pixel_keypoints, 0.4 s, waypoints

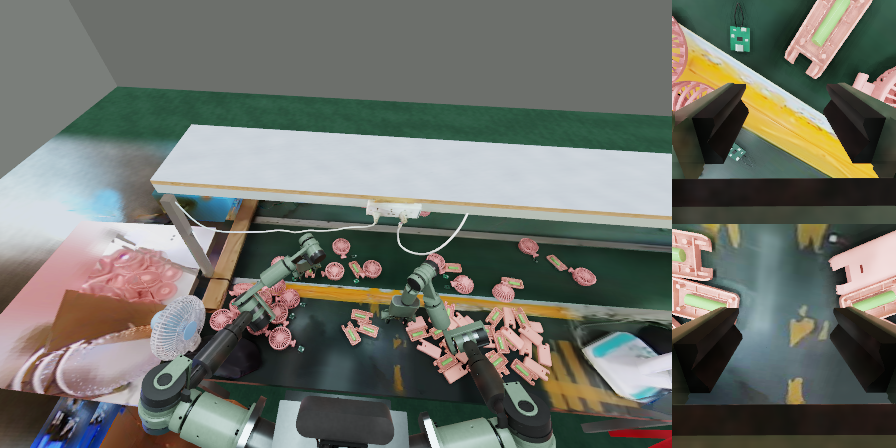R 247 401 1162, -3 64 77, 100 8 -3, 60. L -134 233 1313, -8 53 84, 88 -36 31, 53. Camera 1251, 2 -64 -77

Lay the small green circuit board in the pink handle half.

R565627500548644500570646500 L468578468472589469465604460
